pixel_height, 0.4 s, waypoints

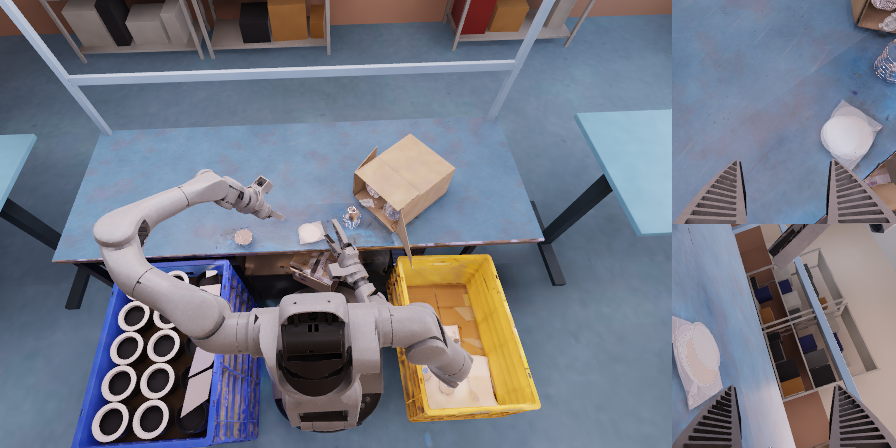R -25 1211 666, -44 0 90, 29 -95 14, 93. L -249 1160 717, 22 91 35, 83 2 -56, 83. Camera 1318, 0 87 50, 100 0 0

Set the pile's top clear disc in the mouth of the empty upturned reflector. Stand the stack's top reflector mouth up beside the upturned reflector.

R346228098484507546501 L290215129507496493501
